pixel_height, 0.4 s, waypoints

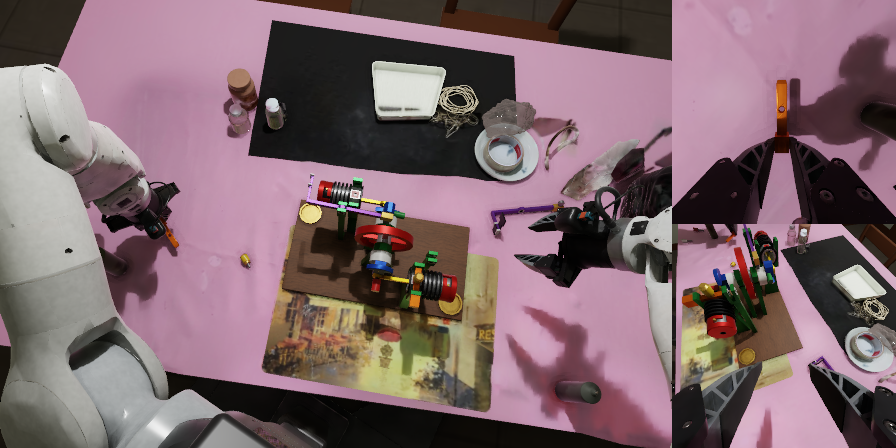R 338 754 223, -48 84 27, 48 -1 88, 56. L -380 918 328, -5 100 5, -81 -1 -59, 16. Camera 960, 0 95 33, 100 0 0

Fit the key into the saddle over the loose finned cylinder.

R532244207500499500499 L209182064496524500484
